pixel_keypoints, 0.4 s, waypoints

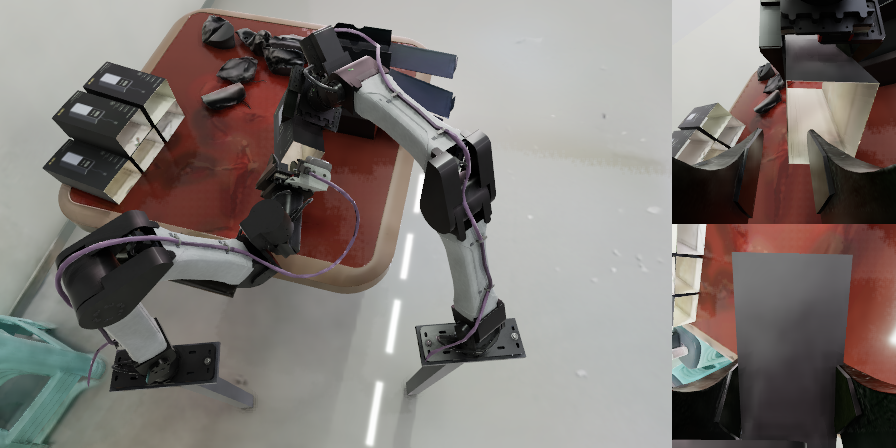R -79 -223 872, -44 -10 89, 87 19 45, 66. L -105 -123 800, 3 -93 37, 85 22 48, 41. Camera 861, -2 -48 -88

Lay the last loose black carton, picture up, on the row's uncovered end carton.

R487336500448339502480356499 L444479528460404524436393530
